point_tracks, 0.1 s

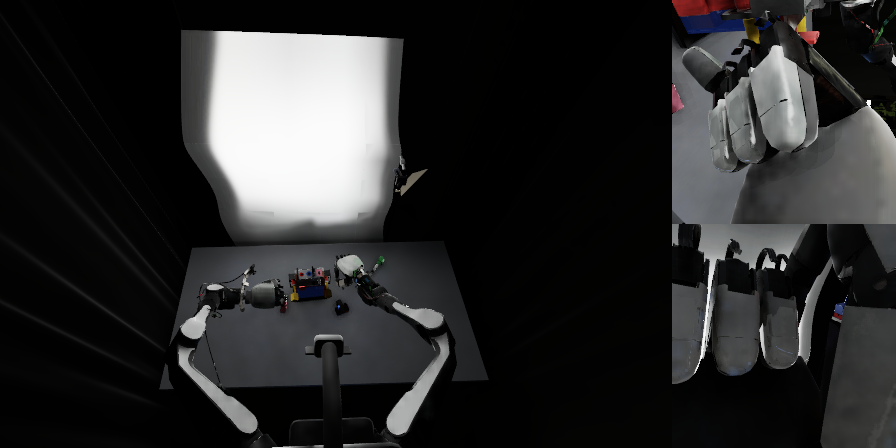R 2 229 1265, -73 44 53, 22 88 -42, 0, tips 32 86 71, 32 61 75, 25 75 10, 40 75 -2, 55 74 -17. L -242 274 1204, 22 53 82, 97 -2 -24, 40, tips 34 -107 71, 35 -41 73, 16 -73 11, 30 -72 -4, 44 -72 -18. Camera 1192, 3 -62 -79
0: (358.6, 268.3, 1.202)
1: (336.1, 276.4, 1.270)
2: (337.1, 281.0, 1.261)
3: (0.032, 0.086, 0.071)
4: (0.032, 0.061, 0.075)
5: (0.025, 0.075, 0.010)
6: (0.040, 0.075, -0.002)
7: (0.055, 0.074, -0.017)
10: (262.8, 281.6, 1.105)
11: (282.3, 293.1, 1.197)
12: (268.4, 292.6, 1.211)
13: (0.034, -0.107, 0.071)
14: (0.035, -0.041, 0.073)
15: (0.016, -0.073, 0.011)
16: (0.030, -0.072, -0.004)
17: (0.044, -0.072, -0.018)

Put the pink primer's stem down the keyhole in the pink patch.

0: (358.0, 268.6, 1.202)
1: (335.5, 276.7, 1.270)
2: (336.6, 281.3, 1.261)
10: (264.2, 282.8, 1.113)
11: (284.7, 293.9, 1.203)
12: (269.8, 293.1, 1.221)
13: (0.034, -0.106, 0.071)
